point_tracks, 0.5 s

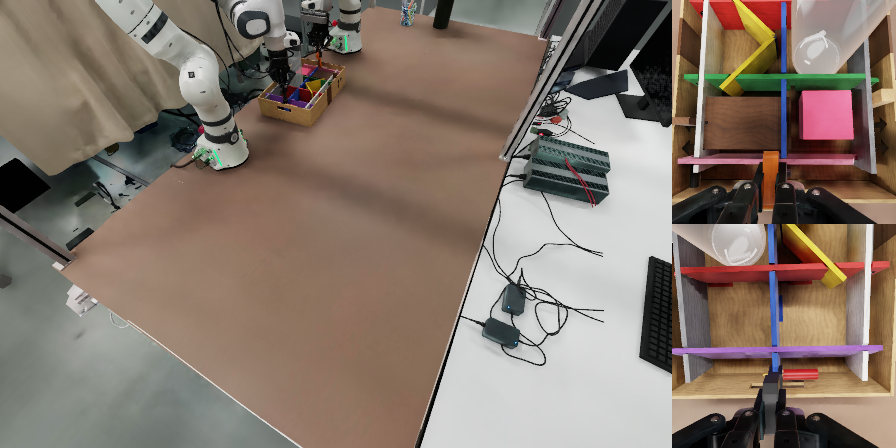R -225 -578 1302, 1 57 82, 92 32 -24, 13. L -83 -829 1481, -10 76 64, -91 -33 24, 13. Camera 858, -2 -59 -81
0: (278.8, 60.6, 1.203)
1: (280.2, 88.1, 1.306)
2: (286.9, 89.8, 1.298)
10: (320.7, 24.8, 1.404)
11: (316.0, 53.3, 1.485)
12: (322.0, 54.6, 1.477)

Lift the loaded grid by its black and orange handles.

0: (276.2, 63.2, 1.192)
1: (280.5, 89.3, 1.299)
2: (284.7, 90.3, 1.295)
10: (320.1, 25.3, 1.400)
11: (316.9, 53.9, 1.482)
12: (320.6, 54.7, 1.477)
